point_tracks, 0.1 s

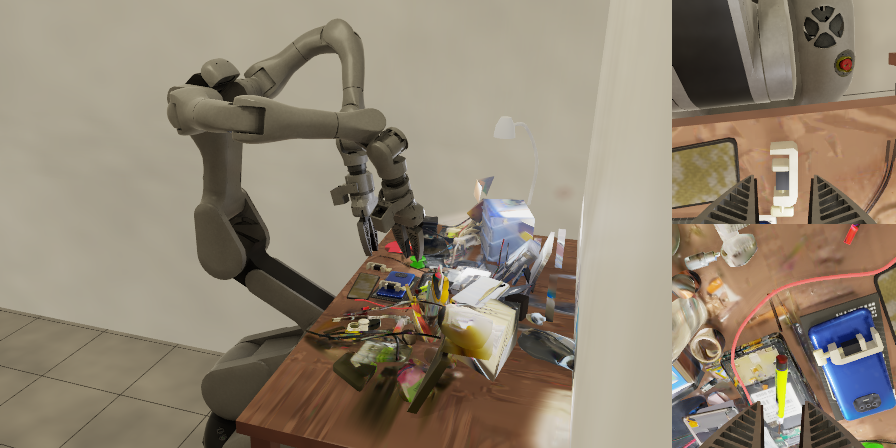R 204 80 1724, 26 77 58, -73 -24 64, 26. L 108 75 1975, 19 95 26, 44 -31 84, 37. Camera 815, 0 -94 -34
0: (404.0, 219.0, 1.654)
1: (420.0, 256.5, 1.709)
2: (405.9, 251.8, 1.739)
10: (364.5, 211.2, 1.944)
11: (375.0, 245.6, 1.999)
12: (367.7, 252.1, 1.951)

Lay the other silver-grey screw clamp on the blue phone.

0: (404.1, 218.9, 1.654)
1: (420.2, 256.5, 1.708)
2: (405.8, 251.7, 1.739)
10: (365.1, 211.6, 1.945)
11: (375.8, 245.9, 1.999)
12: (368.4, 252.5, 1.951)
